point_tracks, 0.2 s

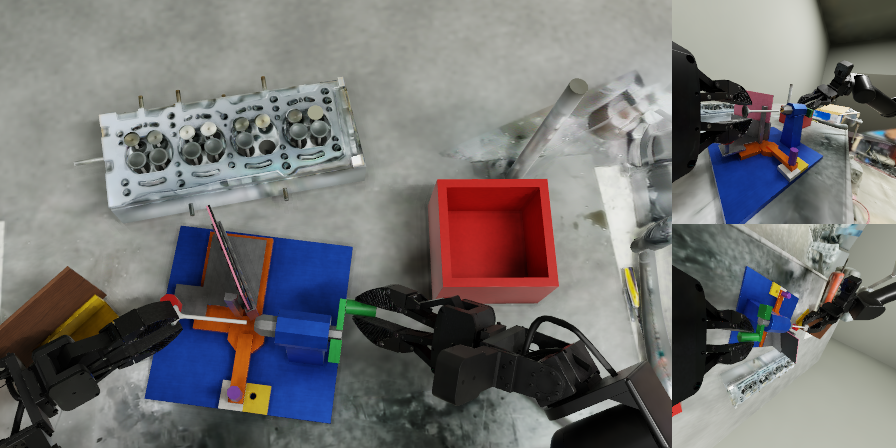R 38 105 870, -79 -20 58, 12 -98 -17, 19. L -209 119 873, 83 -45 32, -4 54 84, 26. Camera 993, 0 -32 -95
0: (453.7, 337.2, 0.801)
1: (365.2, 324.2, 0.873)
2: (369.2, 293.9, 0.866)
10: (75.0, 369.6, 0.834)
11: (170.5, 327.6, 0.892)
12: (164.5, 311.9, 0.854)

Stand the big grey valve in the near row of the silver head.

0: (453.6, 337.2, 0.801)
1: (366.2, 316.9, 0.872)
2: (368.2, 301.4, 0.868)
10: (73.7, 368.7, 0.832)
11: (167.6, 322.1, 0.879)
12: (164.9, 315.2, 0.862)
